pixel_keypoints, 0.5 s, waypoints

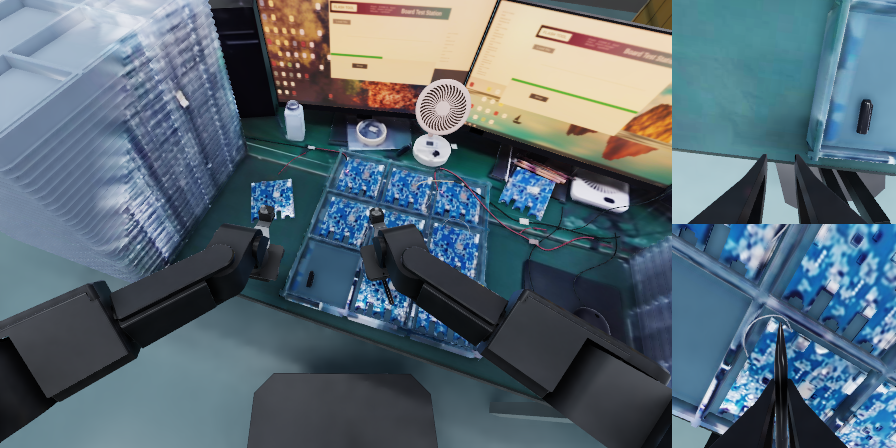R 100 100 661, -4 40 92, 97 -19 12, 9. L -152 97 636, 2 38 92, 98 17 -9, 21. Base. Camera 677, 0 -51 -86

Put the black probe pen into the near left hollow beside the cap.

R523533508513562507521558507 L408541497436569498415563498 B500500500
